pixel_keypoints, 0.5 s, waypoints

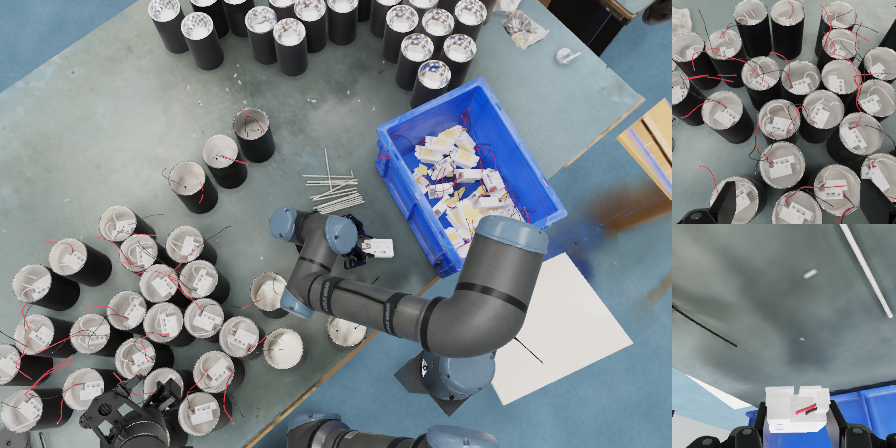R 84 59 1434, 64 20 74, -5 -95 30, 44. L -350 320 998, -33 -8 94, 74 -64 21, 88. Camera 1482, 0 -28 -96

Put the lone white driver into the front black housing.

R532593350533615384531599376
